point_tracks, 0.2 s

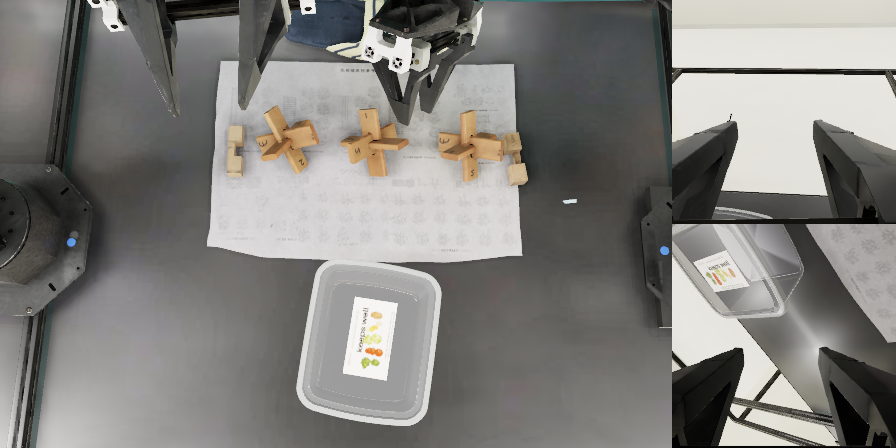R 82 -127 619, -11 79 61, 60 -43 67, 41. L -86 -92 396, 7 97 -23, -100 8 3, 41. Camera 790, -2 -22 -98
0: (438.9, -15.9, 0.546)
1: (398.5, 111.5, 0.598)
2: (428.6, 94.2, 0.639)
10: (203.2, -66.9, 0.424)
11: (161.8, 90.3, 0.396)
12: (251.9, 82.3, 0.395)

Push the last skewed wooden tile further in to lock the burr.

done
